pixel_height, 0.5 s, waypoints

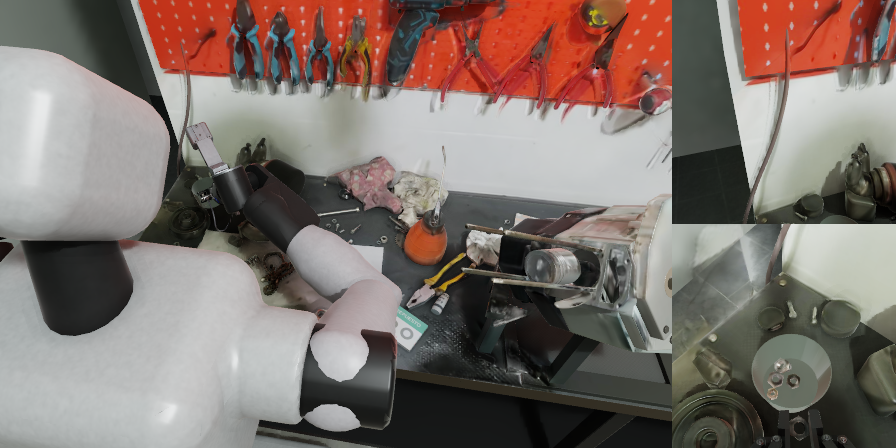R -289 697 770, -39 64 65, 86 0 52, 14. L -457 556 725, 40 27 88, 91 2 -42, 70. Camera 769, 0 72 69, 100 0 0

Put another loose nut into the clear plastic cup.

R203186058501493499486
